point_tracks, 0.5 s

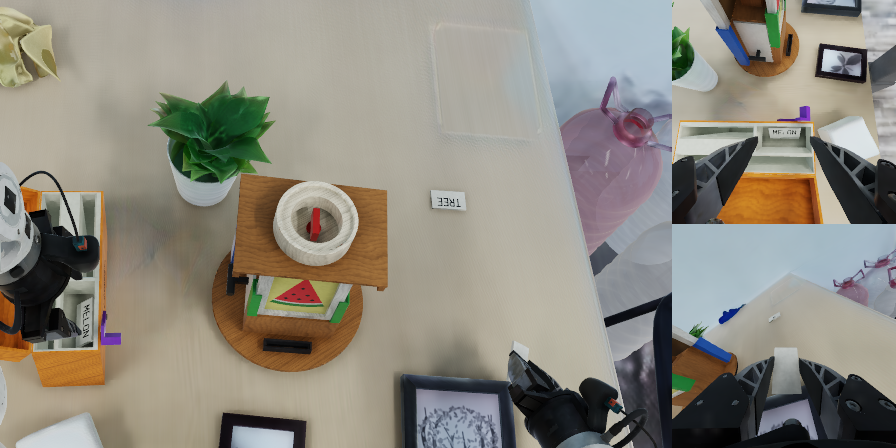R 251 194 1193, -25 -56 79, 74 41 53, 31. L -309 91 1029, 16 43 89, 10 89 -45, 66. Camera 1170, 19 -46 -87
0: (561.8, 434.4, 1.098)
1: (509.6, 361.6, 1.179)
2: (533.5, 373.7, 1.206)
10: (21.4, 262.1, 0.922)
11: (69.7, 337.1, 1.010)
12: (72.1, 268.5, 1.048)

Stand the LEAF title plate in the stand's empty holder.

0: (526.1, 452.6, 1.072)
1: (471.7, 380.9, 1.151)
2: (477.6, 387.0, 1.165)
10: (21.2, 262.4, 0.922)
11: (69.5, 337.4, 1.010)
12: (71.9, 268.7, 1.048)
